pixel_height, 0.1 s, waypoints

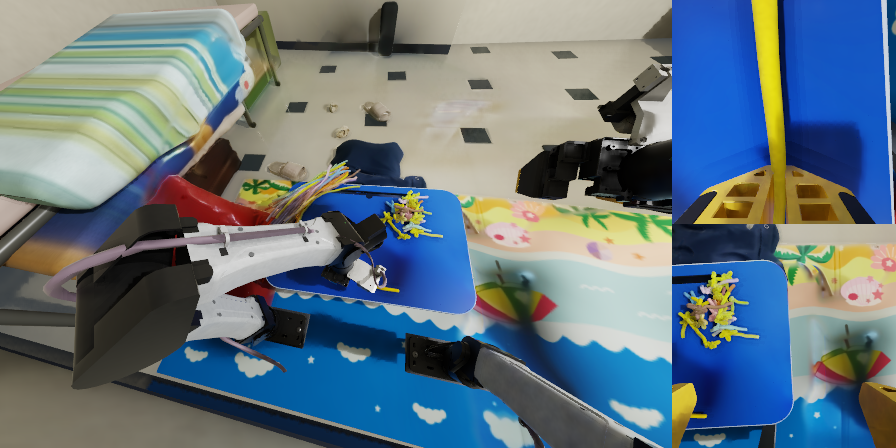R 321 252 173, 8 89 44, 98 1 -20, 94. L -27 540 123, -3 100 -1, -44 -3 -90, 4. Camera 562, -8 89 45, 100 8 0

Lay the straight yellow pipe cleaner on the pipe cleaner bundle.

R567188311 L343265073502500497496
